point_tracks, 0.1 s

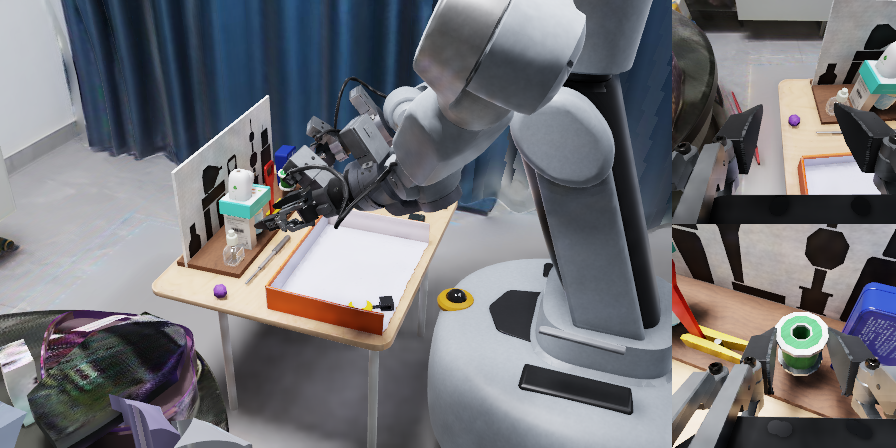R -105 -110 1521, -85 42 31, 2 -56 83, 38. L -104 -14 1081, -76 21 62, 44 -54 72, 57. Camera 756, -1 -86 -51
0: (334.5, 148.5, 1.484)
1: (286.6, 180.4, 1.498)
2: (288.7, 167.1, 1.545)
10: (327.2, 197.0, 1.007)
11: (281.3, 202.2, 1.109)
12: (256.2, 228.8, 1.053)

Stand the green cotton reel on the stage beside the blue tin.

0: (332.3, 151.7, 1.484)
1: (283.6, 180.8, 1.502)
2: (286.5, 170.7, 1.542)
10: (327.2, 197.0, 1.007)
11: (281.3, 202.1, 1.109)
12: (256.1, 228.8, 1.053)
